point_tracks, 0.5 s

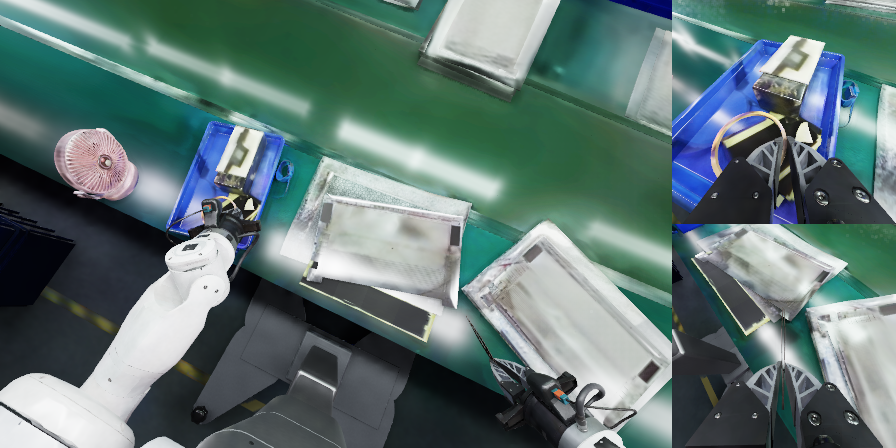R 317 280 571, -24 -22 94, 89 -44 12, 4. L -242 -26 699, -7 -45 89, 99 -11 2, 4. Camera 723, 0 -27 -96
0: (556.6, 419.7, 0.458)
1: (493.0, 370.3, 0.570)
2: (503.3, 364.0, 0.573)
10: (220.9, 237.6, 0.592)
11: (239.9, 212.6, 0.699)
12: (229.8, 213.7, 0.698)

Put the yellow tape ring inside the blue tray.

0: (556.6, 419.7, 0.458)
1: (493.9, 369.7, 0.570)
2: (502.3, 364.6, 0.572)
10: (222.5, 238.7, 0.601)
11: (240.1, 214.0, 0.708)
12: (231.8, 214.9, 0.708)
